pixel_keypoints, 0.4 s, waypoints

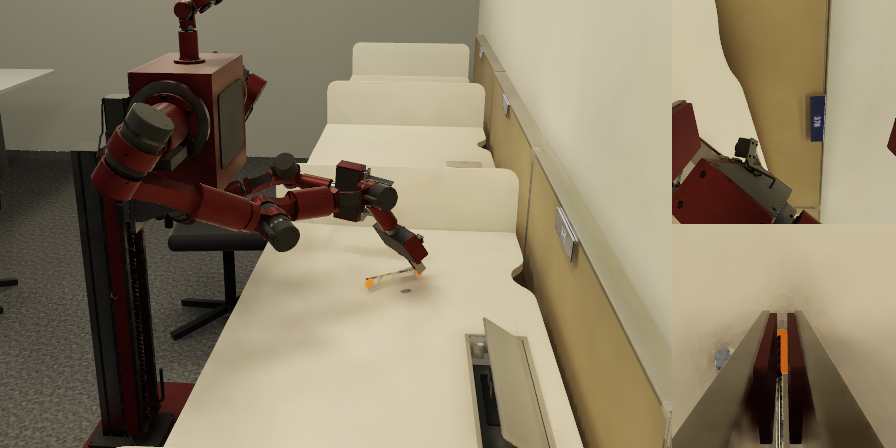R 222 115 2129, 51 69 52, 45 30 -84, 4. L 139 -67 2185, 93 21 -30, 6 -89 -46, 92. Camera 871, 0 -94 -34

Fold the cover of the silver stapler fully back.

R562522501580566500584569503 L510450500552434499549492501
